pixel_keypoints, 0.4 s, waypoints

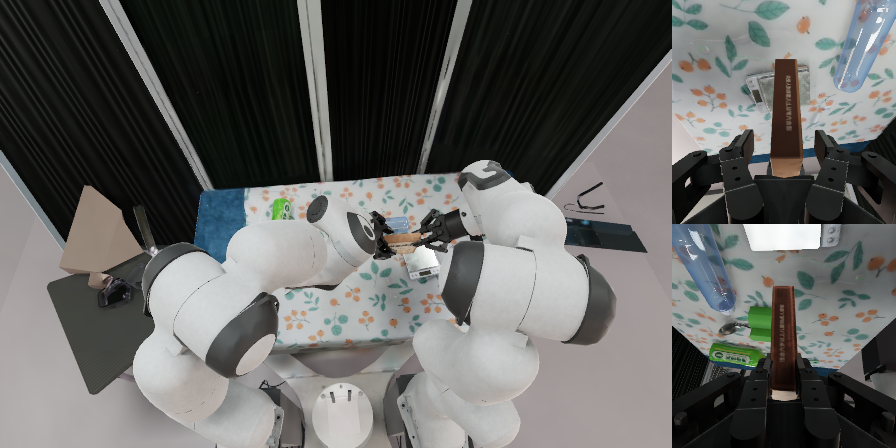R 235 42 1107, -73 33 60, 9 91 -40, 17. L 157 50 1103, 61 26 75, -9 -92 39, 55. Camera 1174, -2 -51 -86

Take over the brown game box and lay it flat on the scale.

R620502505581517500583527507 L518498472541496475543538472
